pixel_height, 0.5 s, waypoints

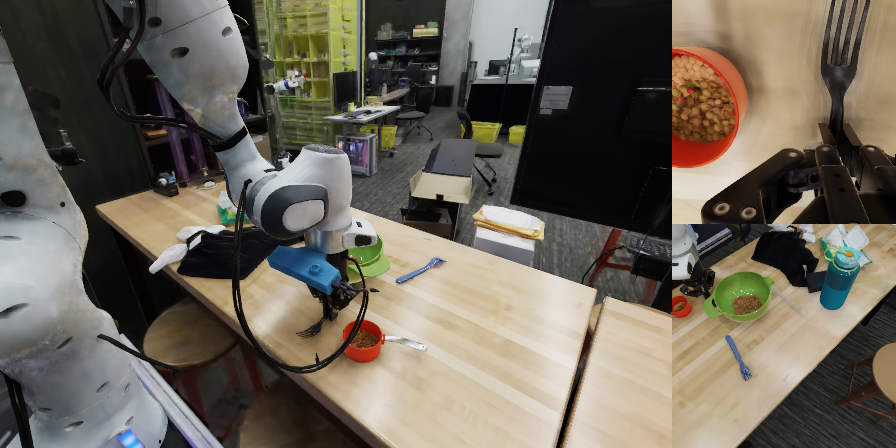R -21 481 525, 0 100 -1, -79 0 61, 12. Camera 497, -1 46 89, 100 2 0

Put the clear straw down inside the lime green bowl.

R322276090496502504538
